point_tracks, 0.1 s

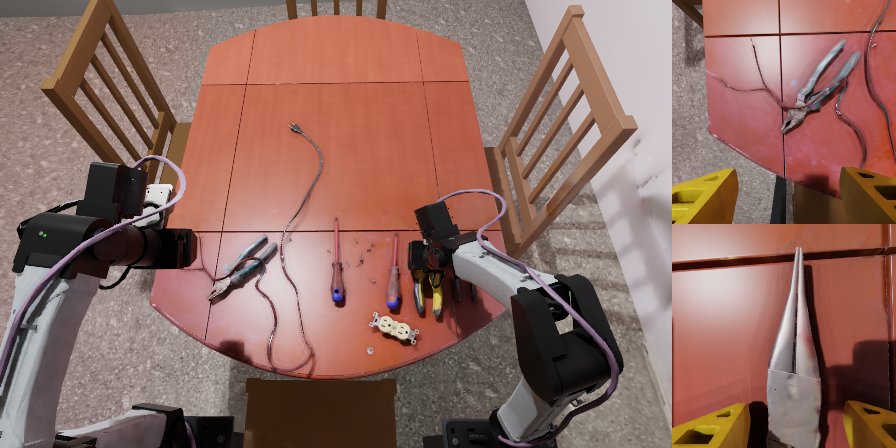R 213 78 931, 3 11 99, 100 3 -4, 47. L -283 41 684, 3 9 100, 100 -1 -3, 53. Camera 876, -3 -48 -88
0: (439.3, 256.1, 0.811)
1: (413.4, 257.2, 0.932)
2: (442.4, 258.0, 0.929)
10: (132.2, 245.7, 0.564)
11: (191.0, 248.3, 0.683)
12: (148.9, 248.4, 0.685)

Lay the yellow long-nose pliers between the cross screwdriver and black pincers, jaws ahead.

0: (439.3, 255.3, 0.812)
1: (413.3, 256.7, 0.933)
2: (442.9, 257.4, 0.930)
10: (132.2, 245.7, 0.564)
11: (191.2, 248.2, 0.683)
12: (148.7, 248.3, 0.685)
